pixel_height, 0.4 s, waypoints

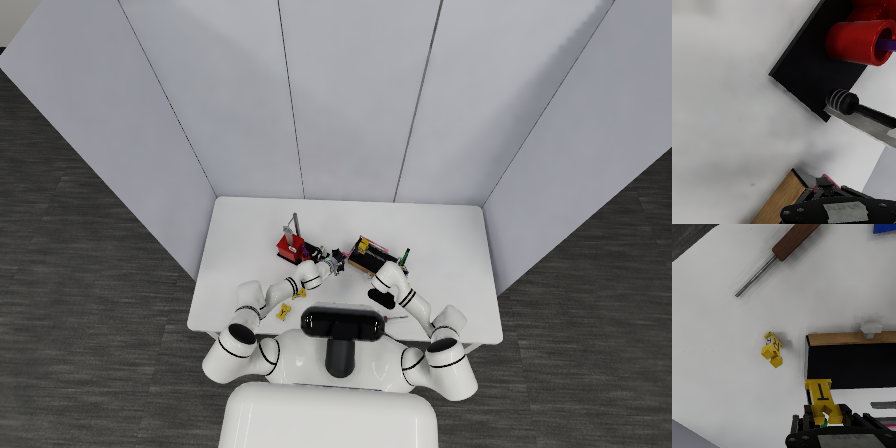R 228 1314 540, 27 85 46, -85 -1 52, 36. L 26 1398 619, 33 77 55, -25 -49 84, 0. Camera 1458, 0 88 48, 100 0 0

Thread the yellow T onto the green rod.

R399266147500499499488 L343258060
